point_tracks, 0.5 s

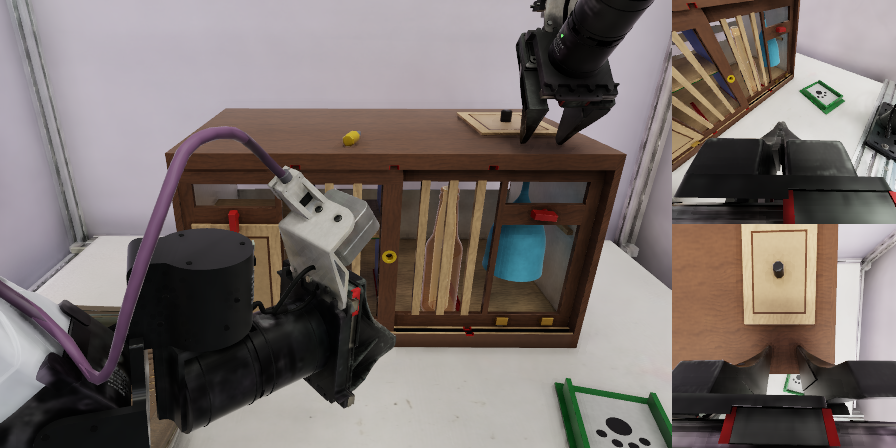R 261 -119 576, 0 35 94, 100 1 0, 40. L 42 101 420, 76 -18 63, 65 32 -69, 0. Camera 425, 0 -92 -40
0: (594.5, 64.8, 0.464)
1: (519.9, 128.9, 0.576)
2: (567.6, 129.4, 0.576)
10: (270.7, 386.7, 0.345)
11: (389.9, 339.7, 0.413)
12: (374.2, 329.1, 0.427)

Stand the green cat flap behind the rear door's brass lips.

0: (641.1, 47.6, 0.395)
1: (546.3, 120.0, 0.509)
2: (600.4, 120.2, 0.509)
10: (270.7, 386.8, 0.345)
11: (389.8, 339.8, 0.413)
12: (374.2, 329.2, 0.427)
